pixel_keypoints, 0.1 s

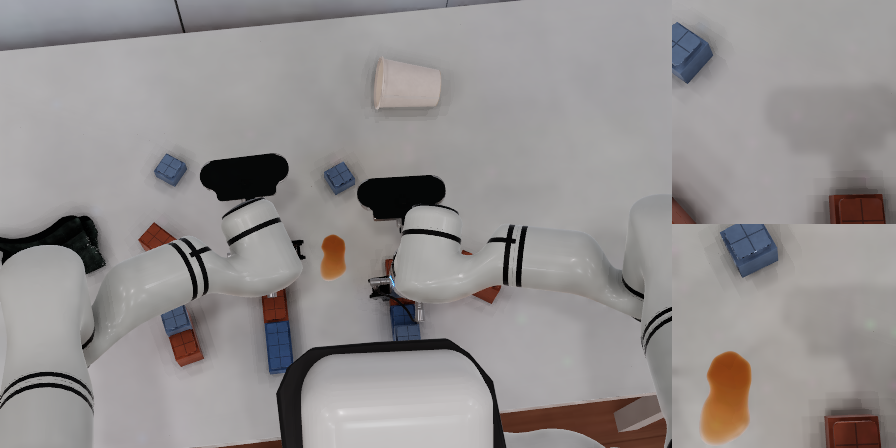R 86 89 1188, -1 22 98, 100 -9 3, 31. L -88 42 1205, -3 8 100, 99 -11 4, 31. Camera 1162, 0 -35 -94

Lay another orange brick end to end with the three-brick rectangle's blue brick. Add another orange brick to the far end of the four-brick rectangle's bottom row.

R573581500540606500590599500 L430540500459543500409551500
